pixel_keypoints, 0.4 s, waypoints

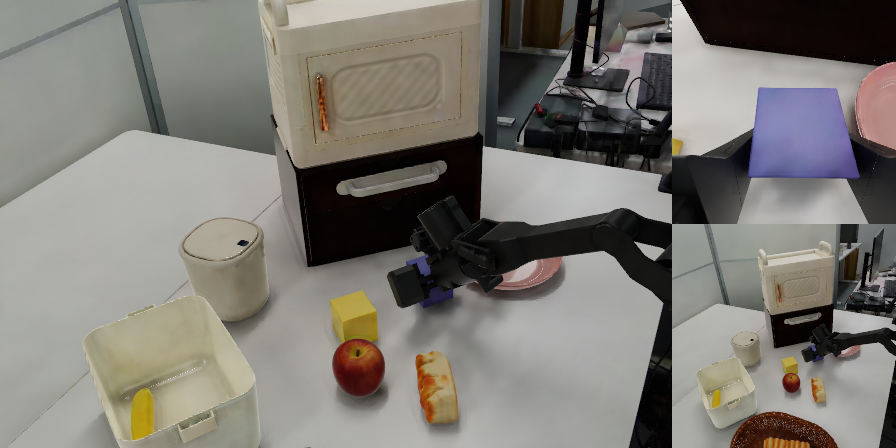R 161 94 1206, -24 20 95, 91 -30 29, 55. Camera 797, -8 -83 -55

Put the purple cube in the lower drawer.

R620570503584589508601580498
